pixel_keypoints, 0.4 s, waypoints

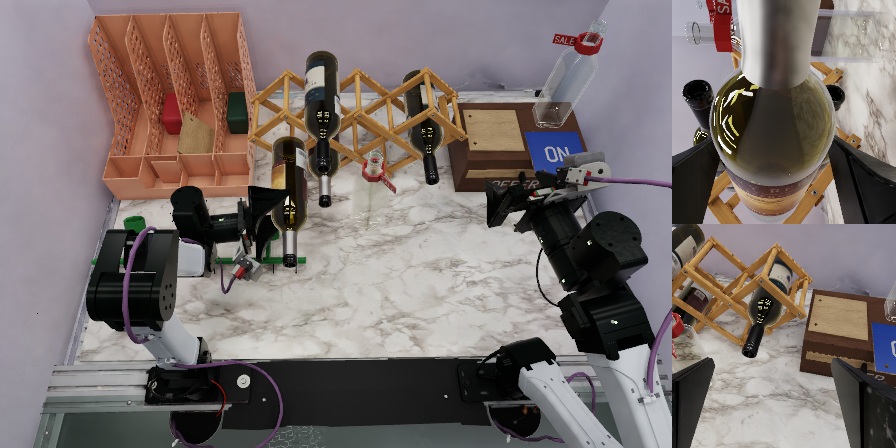R 286 -69 730, -22 -85 48, 97 -19 12, 86. L -104 -33 931, 99 -10 9, -3 54 84, 76. Camera 941, 0 -49 -87

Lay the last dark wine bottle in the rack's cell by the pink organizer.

R712533500647444499710426500 L390464505450467487447444523
